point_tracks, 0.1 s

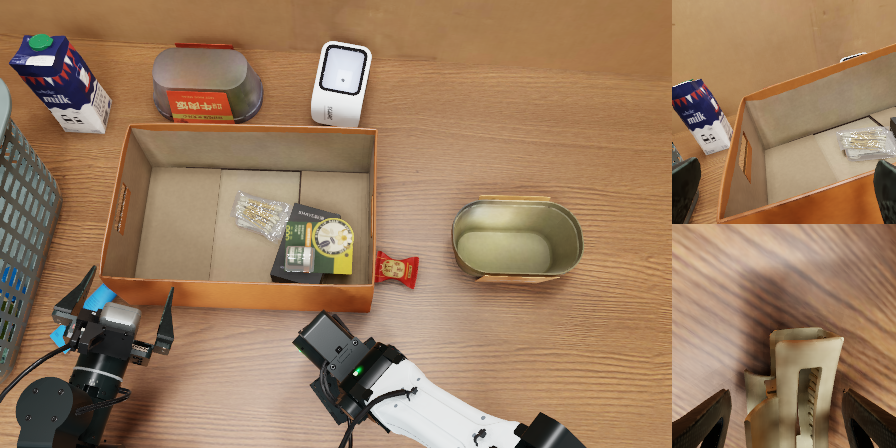R 22 233 876, -9 24 97, 80 -57 21, 64. L -263 80 755, 19 -88 45, 93 30 19, 94. Camera 923, 0 -36 -93
0: (360.9, 381.3, 0.760)
1: (328.4, 397.1, 0.867)
2: (372.6, 362.2, 0.885)
10: (97.7, 378.8, 0.702)
11: (175.9, 298.6, 0.766)
12: (87.2, 273.8, 0.744)

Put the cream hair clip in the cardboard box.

0: (360.9, 380.6, 0.760)
1: (330.5, 394.8, 0.867)
2: (369.3, 364.2, 0.883)
10: (97.7, 378.8, 0.702)
11: (175.9, 298.5, 0.766)
12: (87.2, 273.8, 0.744)
